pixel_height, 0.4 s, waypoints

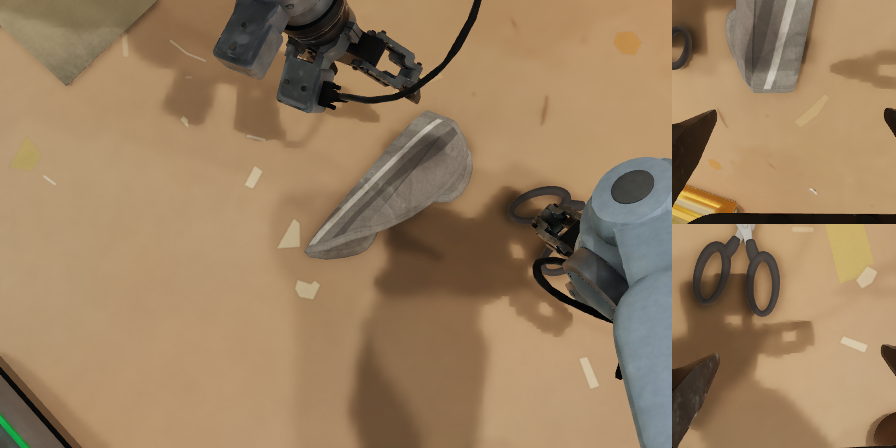R 243 831 189, 12 99 12, 67 0 -74, 101. L 42 841 396, 37 93 -2, -81 34 47, 101. Camera 960, 0 96 28, 100 0 0

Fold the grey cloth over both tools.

R589280129 L344059128500500500501
